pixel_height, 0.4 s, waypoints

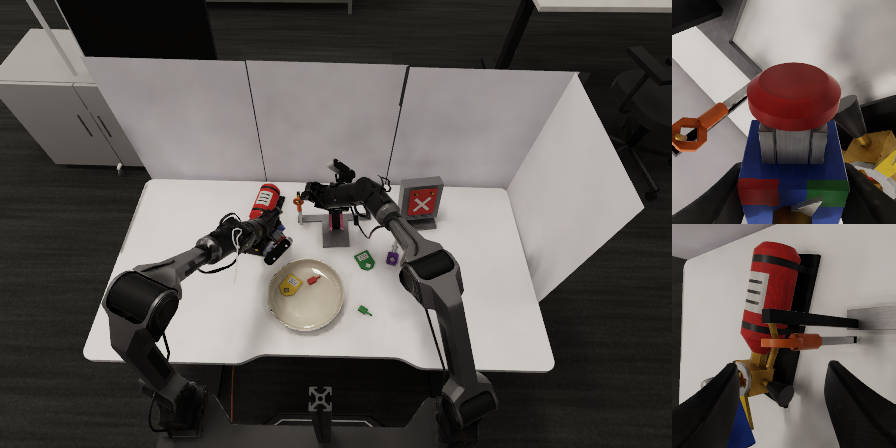R -58 863 657, -67 63 38, 70 72 4, 47. L -168 887 578, 17 78 60, -69 53 -49, 48. Camera 1028, 1 83 55, 100 -1 0

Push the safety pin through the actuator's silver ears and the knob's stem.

R312200162499500500501 L271227144501500500489
